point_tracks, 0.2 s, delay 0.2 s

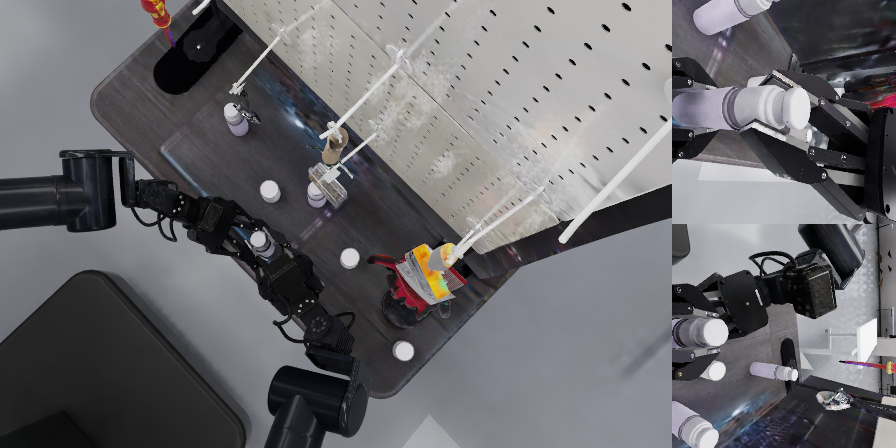R -117 31 1254, -52 -64 57, 81 -59 8, 27. L -122 37 1338, 81 40 43, -39 91 -12, 32. Camera 1401, 1 -11 -99
0: (299.4, 296.4, 1.186)
1: (249.2, 252.4, 1.253)
2: (273.7, 234.7, 1.256)
10: (199.4, 216.6, 1.286)
11: (256.6, 260.1, 1.334)
12: (269.1, 231.7, 1.341)

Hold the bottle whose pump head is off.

0: (309.9, 287.2, 1.182)
1: (258.7, 246.1, 1.248)
2: (267.8, 237.0, 1.250)
10: (206.4, 205.5, 1.286)
11: (261.4, 249.0, 1.335)
12: (267.9, 239.0, 1.337)
